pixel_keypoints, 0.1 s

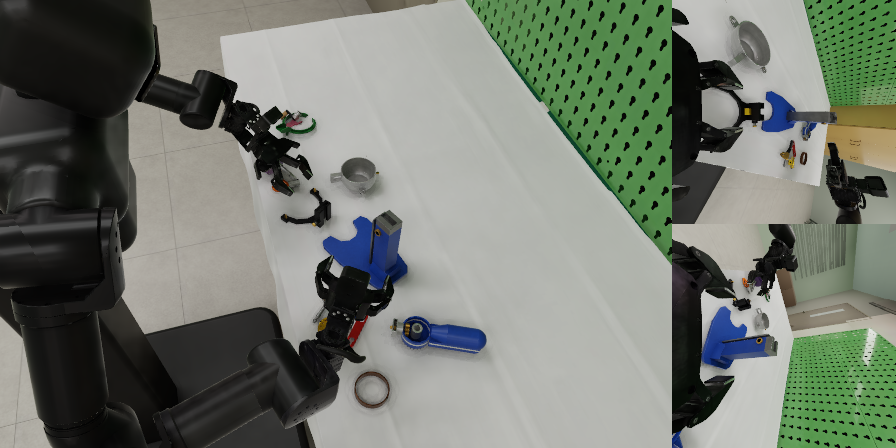R 49 79 1059, 28 -61 74, 94 34 -8, 105. L -88 -96 1306, 67 74 6, -63 62 -47, 61. Camera 1050, 0 -61 -79

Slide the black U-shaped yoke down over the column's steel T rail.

R508627500495544500555576500 L440401501462472499486440502
